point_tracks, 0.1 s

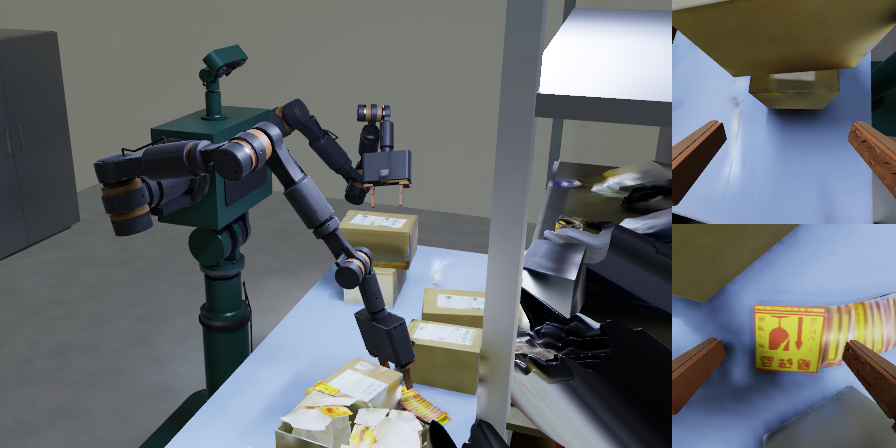R 132 326 1595, 30 91 27, 47 11 -88, 71. L 148 -63 2180, -1 96 -27, -97 6 25, 72. Camera 896, 0 -94 -34
0: (382.3, 328.1, 1.563)
1: (386.8, 371.6, 1.635)
2: (410.0, 384.1, 1.555)
10: (386.8, 163.2, 2.213)
11: (371.5, 203.2, 2.191)
12: (402.7, 201.1, 2.168)

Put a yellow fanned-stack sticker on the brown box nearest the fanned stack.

0: (384.6, 334.0, 1.559)
1: (390.2, 376.8, 1.632)
2: (413.4, 389.7, 1.552)
10: (386.4, 163.1, 2.208)
11: (371.2, 203.3, 2.189)
12: (402.5, 201.4, 2.167)
